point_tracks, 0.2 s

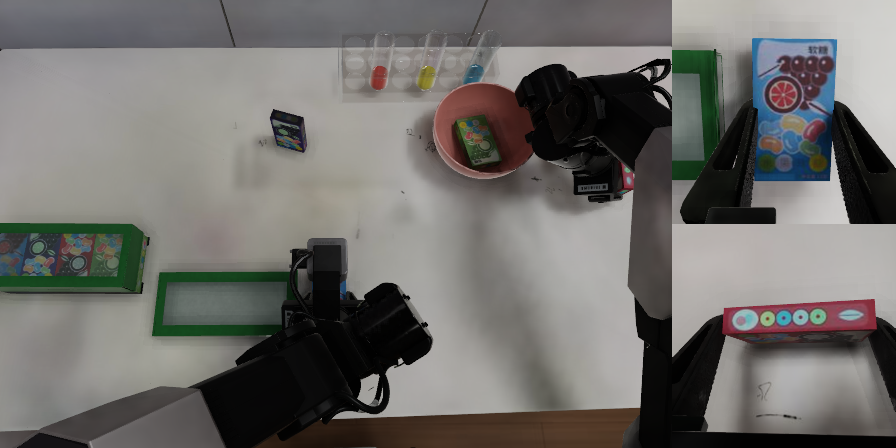R 411 -87 643, 78 8 62, -6 100 -5, 86. L -9 98 582, -1 -23 97, 100 0 1, 45. Camera 622, 0 -31 -95
0: (580.9, 149.5, 0.569)
1: (617.2, 129.0, 0.646)
2: (615.5, 200.4, 0.641)
10: (328.4, 342.4, 0.465)
11: (353.7, 298.0, 0.582)
12: (304.6, 298.3, 0.582)

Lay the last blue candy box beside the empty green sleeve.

0: (580.9, 149.5, 0.569)
1: (617.1, 130.7, 0.646)
2: (615.5, 198.8, 0.641)
10: (329.3, 343.5, 0.465)
11: (353.1, 298.3, 0.582)
12: (307.4, 298.6, 0.582)
